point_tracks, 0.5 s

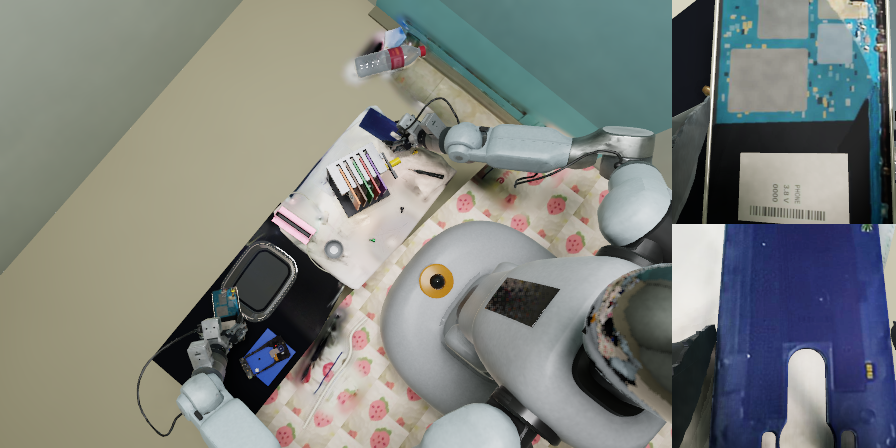R 172 -294 1314, -55 -27 79, 55 -83 9, 74. L -313 264 1188, -5 -40 91, 99 -16 -2, 77. Camera 1286, 0 -10 -99
0: (416.5, 135.7, 1.219)
1: (382.1, 143.7, 1.310)
2: (398.0, 119.9, 1.318)
10: (218.3, 343.5, 1.079)
11: (243.8, 313.0, 1.187)
12: (210.8, 318.4, 1.189)

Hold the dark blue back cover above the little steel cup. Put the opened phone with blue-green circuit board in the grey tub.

0: (416.5, 135.7, 1.219)
1: (385.6, 138.5, 1.311)
2: (394.6, 125.0, 1.316)
10: (225.8, 324.7, 1.082)
11: (250.6, 301.1, 1.190)
12: (231.6, 296.9, 1.193)
